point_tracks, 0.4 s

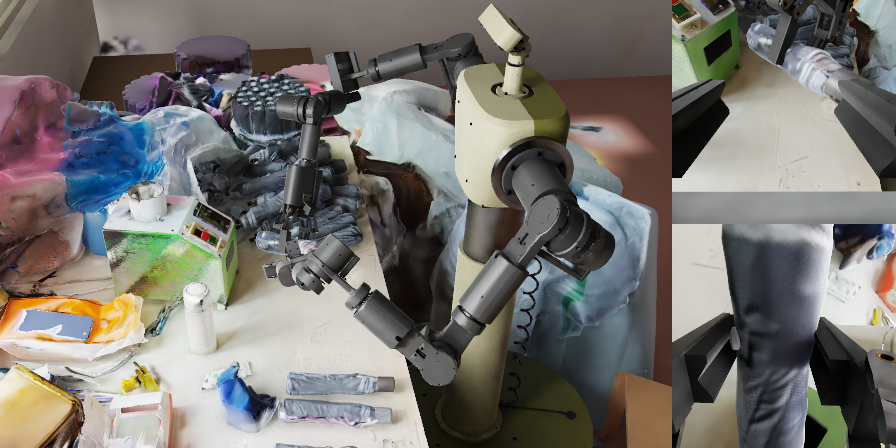R -105 60 1899, -16 99 6, -71 -8 -70, 43. L -95 81 1749, -14 -7 99, 95 -28 12, 67. Camera 1315, 0 -83 -56
0: (300.5, 200.1, 1.893)
1: (302.3, 249.5, 1.921)
2: (283.0, 248.1, 1.877)
10: (298.8, 266.7, 1.631)
11: (312.3, 254.5, 1.754)
12: (275.1, 265.8, 1.744)

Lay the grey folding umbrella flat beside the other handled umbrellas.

0: (310.9, 217.2, 1.849)
1: (303.6, 266.7, 1.864)
2: (302.2, 267.4, 1.845)
10: (296.6, 279.0, 1.640)
11: (300.9, 253.0, 1.759)
12: (282.2, 290.0, 1.758)
